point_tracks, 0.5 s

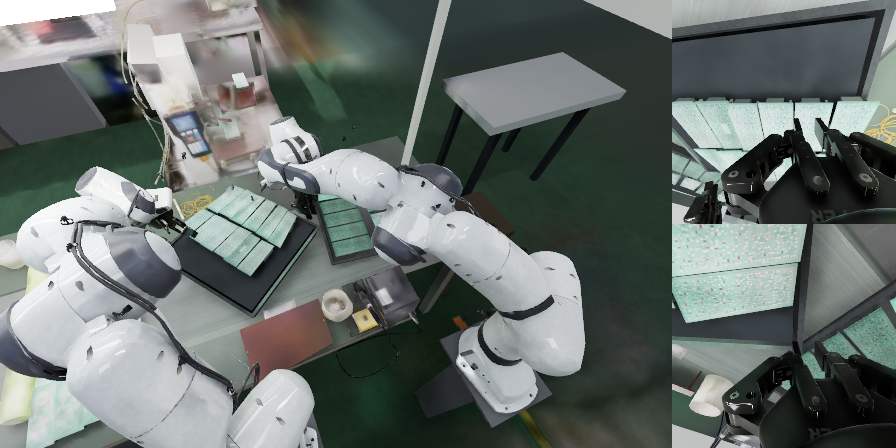R -88 -37 1096, 20 75 63, 49 -63 60, 25. L -475 27 1013, 29 39 87, -81 -39 44, 23. Camera 956, 0 -59 -81
0: (301.9, 185.6, 1.021)
1: (307.8, 217.6, 1.083)
2: (314.5, 209.8, 1.109)
10: (162.3, 217.4, 0.908)
11: (187.1, 229.6, 1.022)
12: (195.0, 234.9, 1.003)

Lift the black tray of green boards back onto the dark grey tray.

0: (301.3, 185.7, 1.020)
1: (307.2, 217.7, 1.082)
2: (314.2, 209.9, 1.109)
10: (142.0, 222.4, 0.919)
11: (168.8, 233.9, 1.034)
12: (176.7, 238.6, 1.015)
